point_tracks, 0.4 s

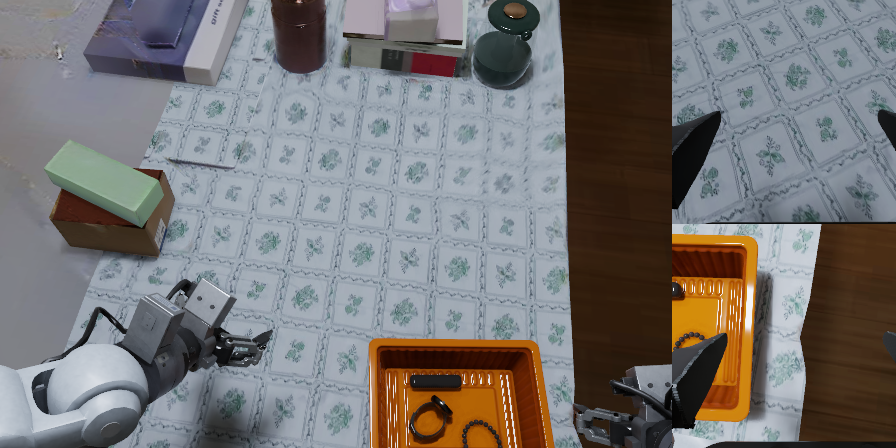R 365 241 843, -1 0 100, 100 -3 1, 97. L -132 129 903, 39 -15 91, 84 47 -28, 98. Camera 1015, 0 -51 -86
0: (657.0, 435.2, 0.723)
1: (566.5, 406.4, 0.842)
2: (654.0, 403.6, 0.844)
10: (194.1, 341.0, 0.793)
11: (277.3, 336.0, 0.886)
12: (211.4, 293.6, 0.919)

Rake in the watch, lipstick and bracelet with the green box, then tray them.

done
